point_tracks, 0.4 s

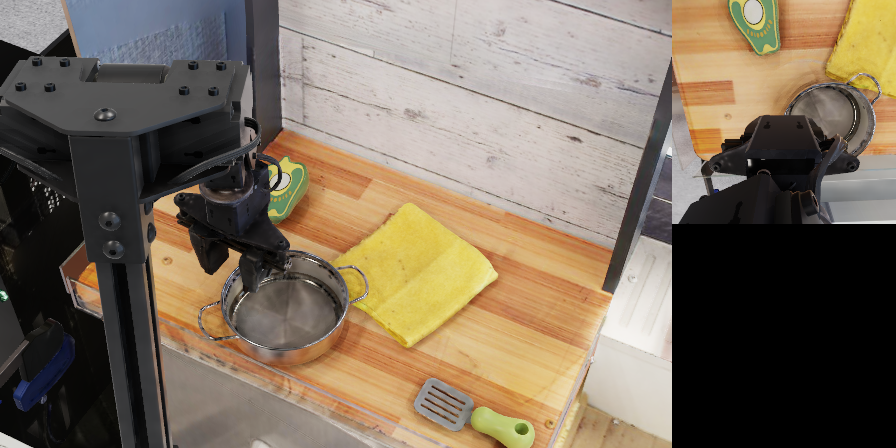R -80 33 830, 0 64 76, 86 39 -32, 29. Camera 684, 0 -66 -75
0: (222.9, 160.4, 0.738)
1: (209.1, 252.9, 0.838)
2: (260.8, 277.7, 0.822)

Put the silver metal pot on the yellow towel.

0: (224.3, 167.0, 0.744)
1: (225.5, 266.1, 0.839)
2: (246.3, 276.2, 0.832)
